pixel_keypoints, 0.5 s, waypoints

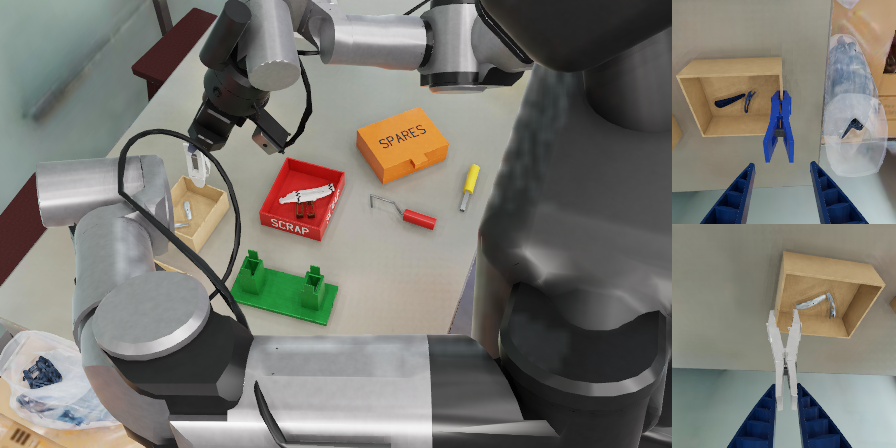R -224 -128 1040, -48 39 78, -25 79 -55, 14. L -302 92 902, -22 47 86, -42 74 -51, 41. Camera 937, 0 -57 -82

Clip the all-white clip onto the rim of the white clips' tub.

R378319496360364500350384503 L275544500267629499296572501
